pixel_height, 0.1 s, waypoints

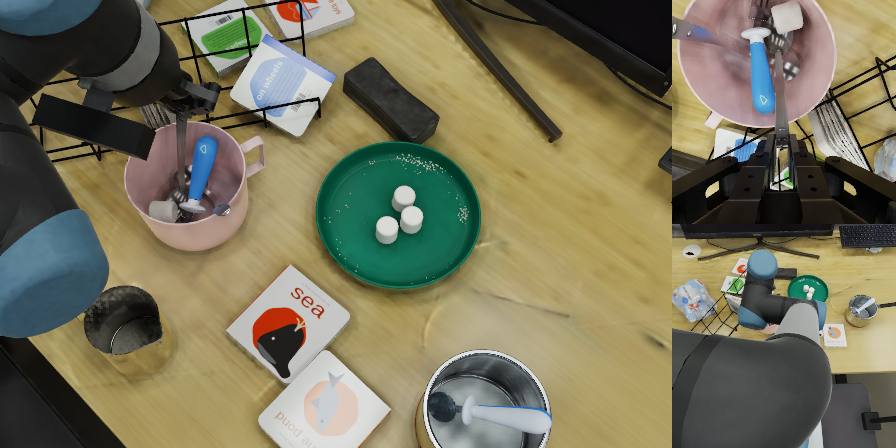R -160 566 430, 10 93 36, -95 -2 32, 10. Camera 704, 0 89 46, 100 0 0

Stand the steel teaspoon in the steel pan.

R166088180523499493490
